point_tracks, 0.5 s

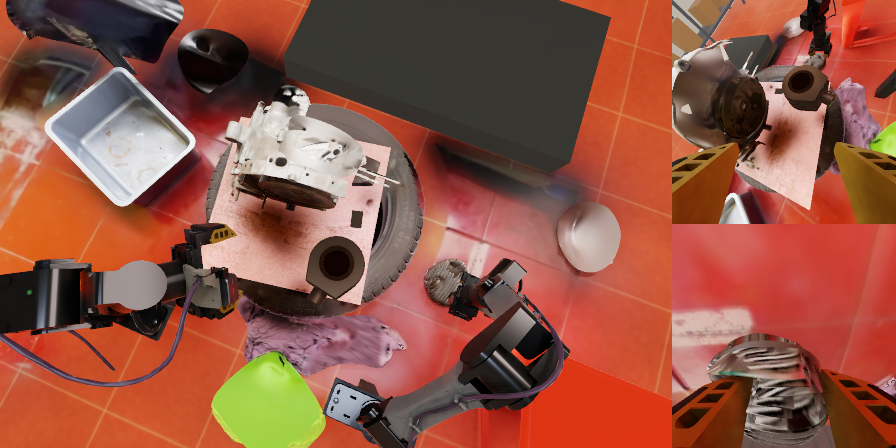R 348 202 958, 0 21 98, -41 89 -19, 64. L -176 69 581, 69 -15 71, 5 99 16, 93. Camera 834, 0 -20 -98
0: (477.4, 296.1, 0.841)
1: (465.4, 282.4, 0.966)
2: (455.1, 310.1, 0.951)
10: (157.4, 284.0, 0.496)
11: (235.6, 296.6, 0.589)
12: (229.1, 232.2, 0.572)

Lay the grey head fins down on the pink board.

0: (506.2, 290.7, 0.682)
1: (490.9, 268.2, 0.798)
2: (487.9, 286.0, 0.802)
10: (157.4, 284.0, 0.496)
11: (235.6, 296.5, 0.589)
12: (229.2, 232.3, 0.572)
